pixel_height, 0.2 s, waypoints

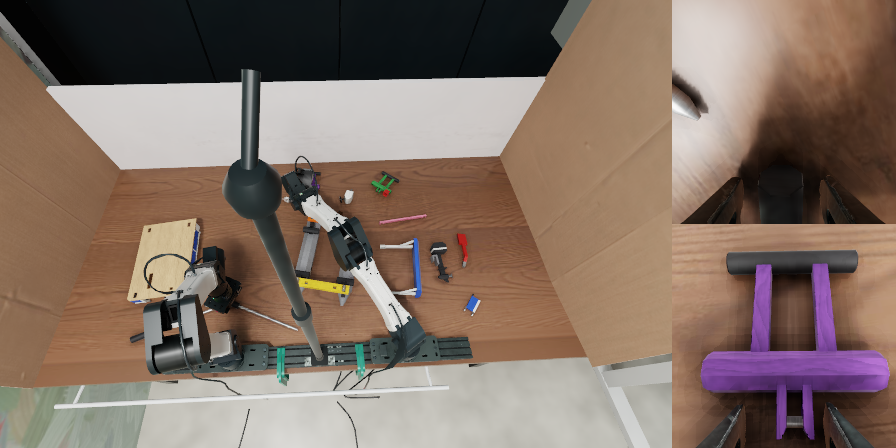R -112 995 749, 5 68 73, 100 1 -8, 39. L -337 996 306, -4 100 1, 37 1 93, 40. Camera 1010, 0 86 52, 100 0 0

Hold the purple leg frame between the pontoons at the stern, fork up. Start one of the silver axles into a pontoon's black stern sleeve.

R307191015499500500499 L229302015500500501501
